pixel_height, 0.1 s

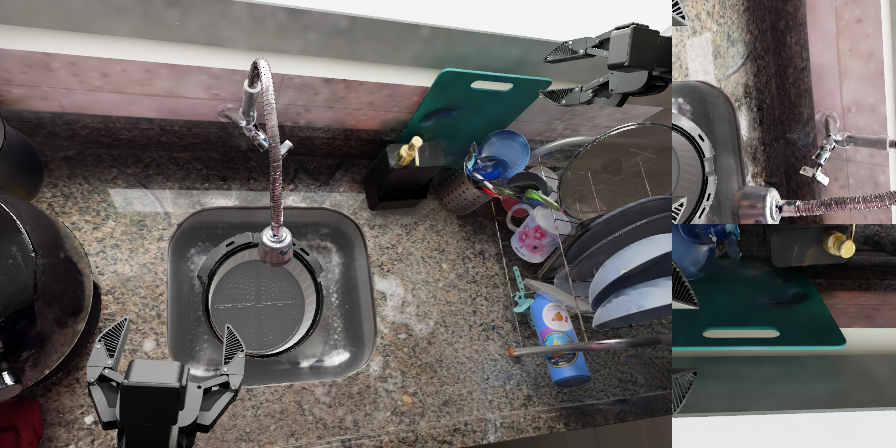R 476 488 446, -25 87 42, -8 -46 89, 44. L -32 590 73, 4 58 81, 100 0 -5, 108. Camera 846, 25 91 32, 96 -26 0

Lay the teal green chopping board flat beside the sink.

R531075337500500501499
